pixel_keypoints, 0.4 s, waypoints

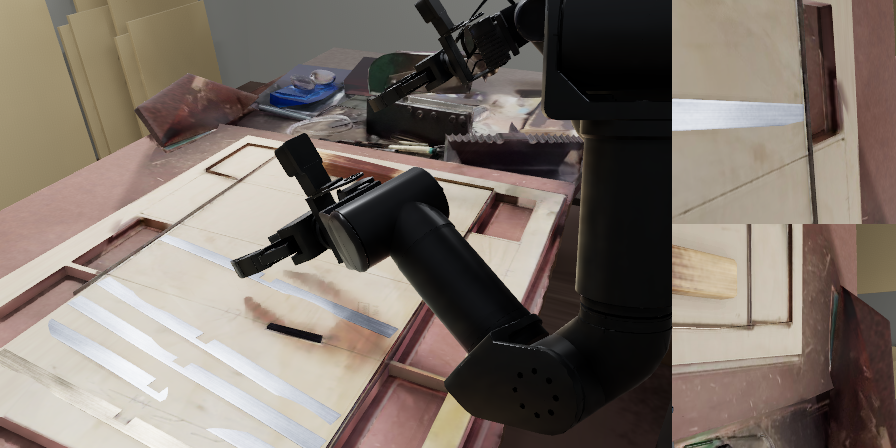R 88 -247 1334, -74 33 59, 44 -43 79, 76. L -125 50 1018, -67 27 69, 58 -39 71, 81. Camera 589, 0 -88 -48

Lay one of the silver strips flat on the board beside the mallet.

R592275500535326502551307498 L467524503435537496400571510
